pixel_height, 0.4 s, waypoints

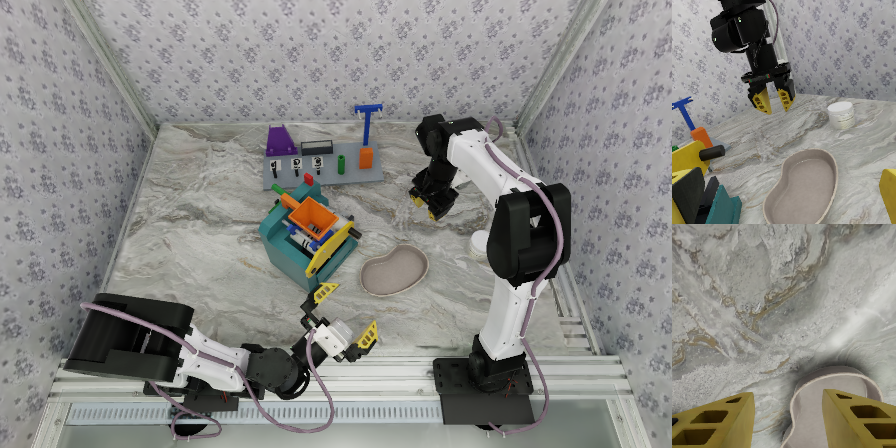R 211 743 474, -2 100 -2, 61 -1 -79, 33. L 25 669 211, 70 -4 72, 70 24 -67, 89. Camera 855, -1 86 50, 100 1 0

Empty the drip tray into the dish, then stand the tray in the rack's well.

R361204096493476508499 L352307186500500500501
